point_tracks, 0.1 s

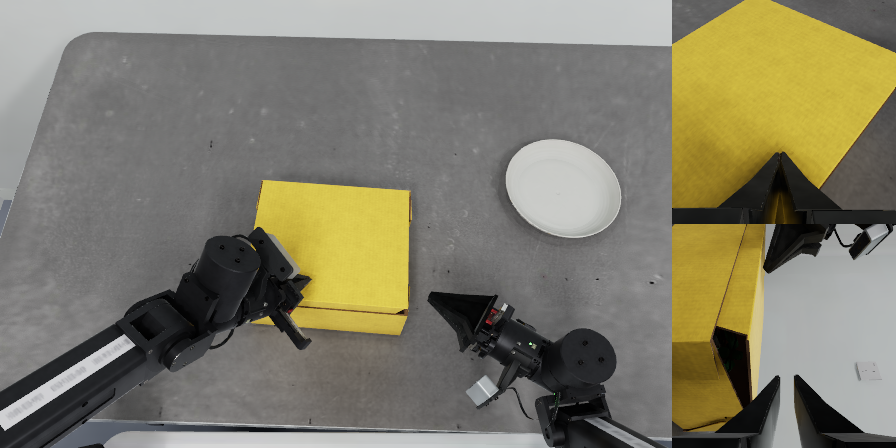R 135 100 729, -84 -48 24, 1 -46 -89, 8. L -46 81 757, 59 -11 80, 61 71 -35, 0. Camera 848, 0 -45 -89
0: (520.4, 347.2, 0.701)
1: (435.4, 302.8, 0.742)
2: (439.3, 295.6, 0.717)
10: (240.1, 301.7, 0.661)
11: (307.4, 288.0, 0.754)
12: (299.0, 277.2, 0.761)

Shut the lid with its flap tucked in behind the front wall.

0: (531.5, 350.2, 0.693)
1: (445.6, 305.0, 0.738)
2: (449.6, 296.5, 0.714)
10: (241.5, 305.5, 0.672)
11: (307.6, 292.2, 0.765)
12: (299.3, 281.4, 0.772)
